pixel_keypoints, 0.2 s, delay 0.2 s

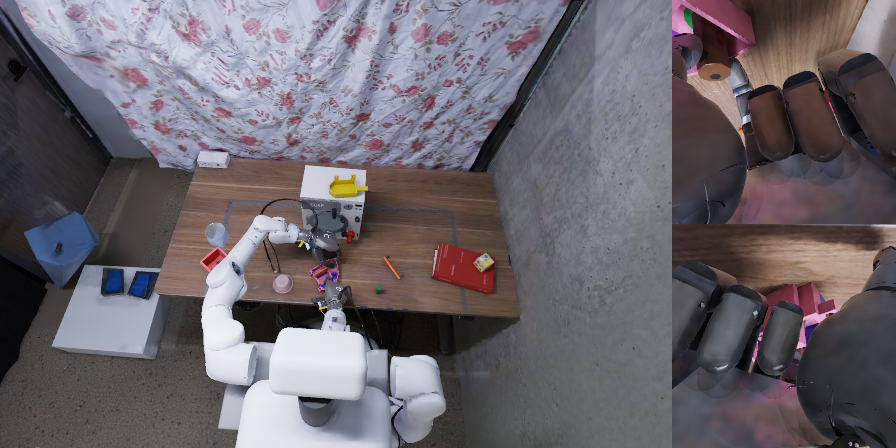R -60 280 1428, -31 39 87, -56 67 -49, 73, tips -74 -120 233, -73 -208 232, -25 -141 141, -5 -144 132, 11 -151 128. L -17 157 1471, 9 65 76, 84 -45 29, 19, tips -67 150 214, -69 181 219, -35 149 125, -21 153 116, -2 162 108. Camera 1383, 2 -52 -86

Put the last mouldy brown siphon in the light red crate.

R494594503493591504478620500t500500500i500501500 L493528493499552492493557494t500500500
